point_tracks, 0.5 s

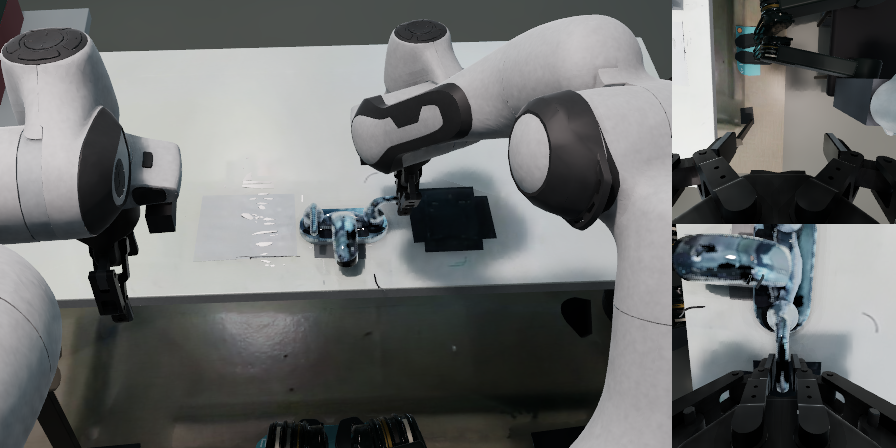R 108 -37 1365, -1 66 75, -9 -75 65, 17. L -235 65 956, 2 65 76, 9 75 -65, 85. Camera 1066, 0 -65 -76
0: (409.2, 146.0, 1.275)
1: (405.6, 209.1, 1.353)
2: (402.4, 192.2, 1.377)
10: (101.6, 210.8, 0.865)
11: (122.4, 321.1, 0.922)
12: (129.0, 246.0, 0.990)

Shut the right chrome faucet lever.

0: (407.2, 156.4, 1.256)
1: (400.7, 219.5, 1.335)
2: (404.2, 202.4, 1.358)
